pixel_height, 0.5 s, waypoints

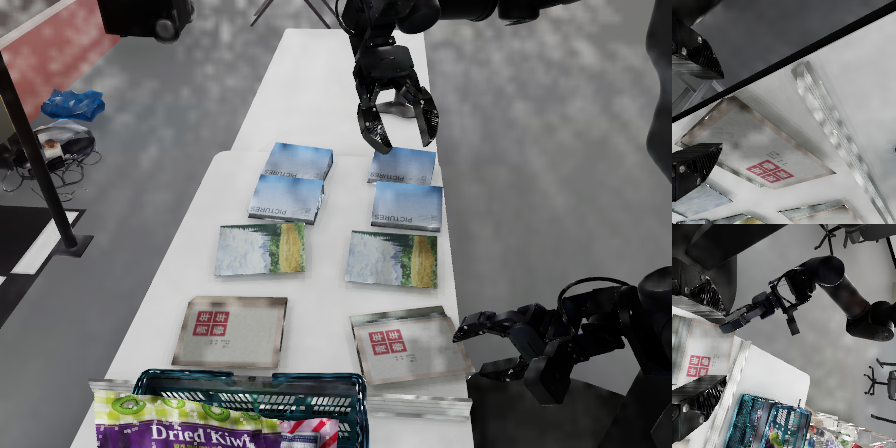R 109 423 719, 27 60 -75, -94 0 -34, 60. L 227 733 563, -57 75 35, -63 -67 40, 67. Camera 764, 0 63 78, 100 0 0

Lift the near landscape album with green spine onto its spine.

R407144341500500500501 L473317089464556529471
